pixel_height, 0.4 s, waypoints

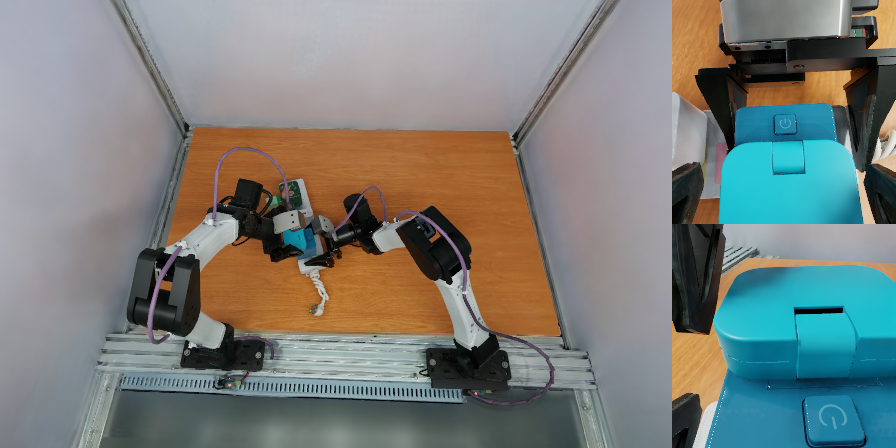R -79 946 422, -94 21 -26, -25 4 97, 84. L -104 895 431, 67 73 13, 21 -2 -98, 87. Camera 999, 0 88 47, 100 -1 0

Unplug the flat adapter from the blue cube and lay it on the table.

R304244057502505500499 L296238097500500503501
